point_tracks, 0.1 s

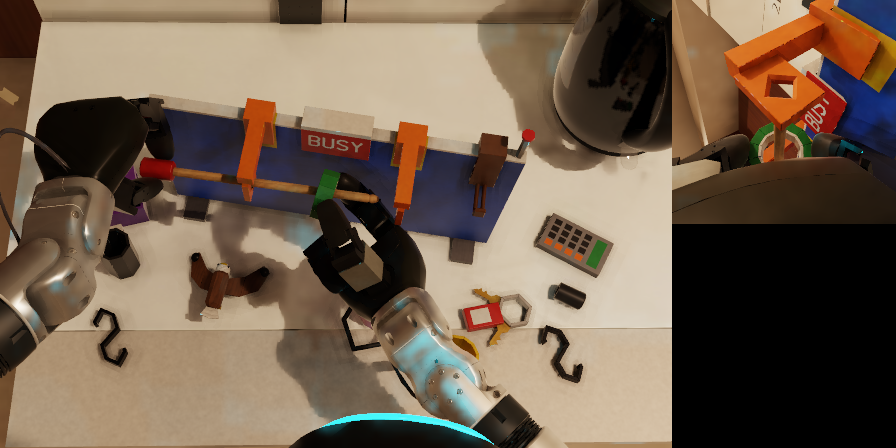R -1 -27 773, -47 -81 -34, 15 -46 88, 44, tips -31 56 128, -29 108 123, -56 44 54. L -165 -51 776, 26 21 94, 15 -97 17, 17, tips 6 74 129, 2 96 132, 43 41 59. Camera 871, 2 -40 -92
0: (394.0, 297.1, 0.814)
1: (329.6, 209.7, 0.745)
2: (340.0, 179.7, 0.801)
3: (-0.031, 0.056, 0.128)
4: (-0.029, 0.108, 0.123)
5: (-0.056, 0.044, 0.054)
10: (85.1, 127.3, 0.663)
11: (160.0, 149.2, 0.780)
12: (152.6, 187.8, 0.773)
13: (0.006, 0.074, 0.129)
14: (0.002, 0.096, 0.132)
15: (0.043, 0.041, 0.059)

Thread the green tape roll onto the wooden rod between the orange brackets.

0: (394.0, 297.1, 0.814)
1: (330.6, 206.4, 0.751)
2: (338.8, 182.7, 0.795)
4: (-0.029, 0.109, 0.124)
10: (93.7, 127.6, 0.663)
11: (165.9, 157.9, 0.778)
12: (161.6, 179.0, 0.775)
14: (0.002, 0.097, 0.132)
